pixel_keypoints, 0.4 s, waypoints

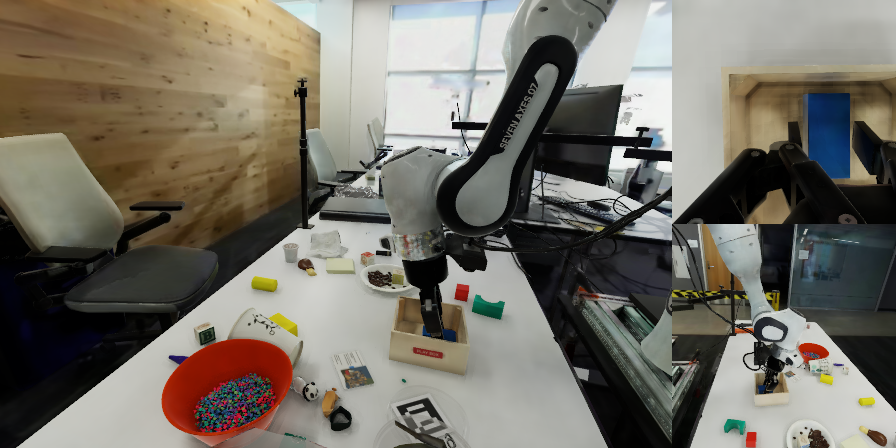R 195 207 621, 25 94 25, -28 31 -91, 44. Camera 430, 1 -94 -33

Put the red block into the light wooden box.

R594547479605621477606647484
